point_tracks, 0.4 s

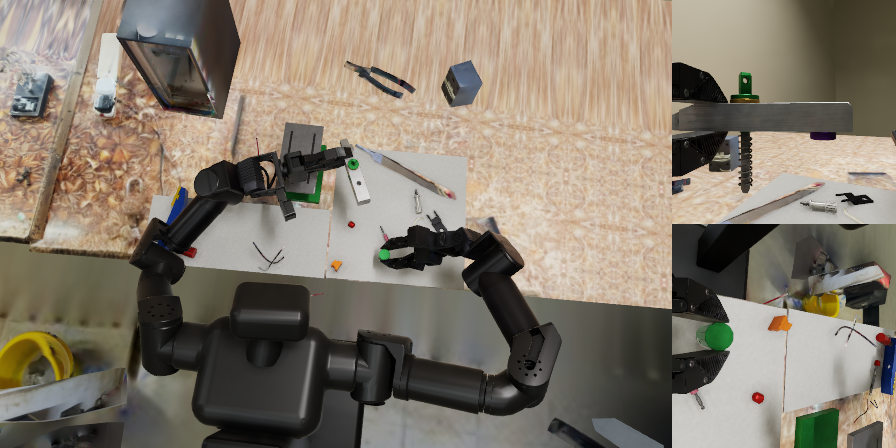R 136 83 1396, -69 17 70, 5 -96 27, 29. L 28 -176 1342, 96 -25 13, -6 27 96, 26. Camera 1445, 0 -28 -96
0: (423.2, 249.1, 1.312)
1: (386.6, 264.0, 1.389)
2: (387.0, 246.1, 1.403)
10: (301.5, 166.6, 1.326)
11: (346.0, 159.2, 1.364)
12: (347.5, 152.1, 1.320)

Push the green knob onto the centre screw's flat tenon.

0: (422.4, 244.0, 1.284)
1: (386.6, 254.3, 1.369)
2: (386.7, 246.9, 1.374)
10: (301.6, 166.7, 1.326)
11: (346.5, 157.3, 1.351)
12: (347.1, 154.2, 1.332)
